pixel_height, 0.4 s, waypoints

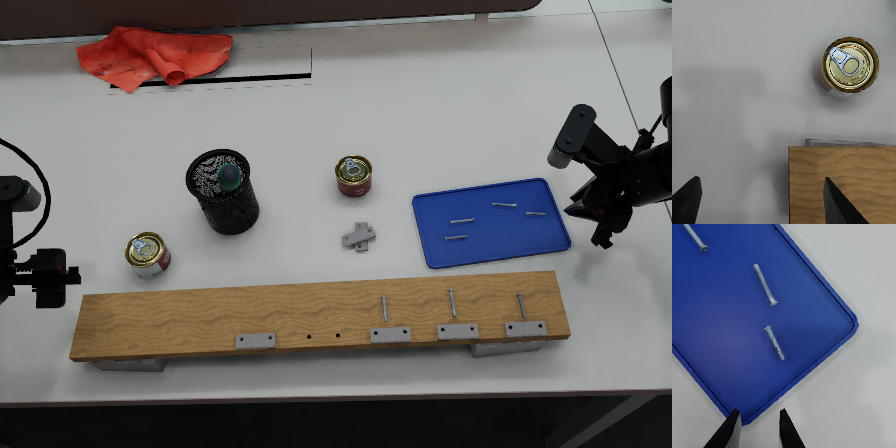R 270 622 404, -41 87 27, 54 -1 84, 20. L -377 552 286, -1 87 49, 100 2 -1, 57. Camera 691, -6 85 53, 100 7 0

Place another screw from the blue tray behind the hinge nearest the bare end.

R565203059498472501501 L038275140502502499501
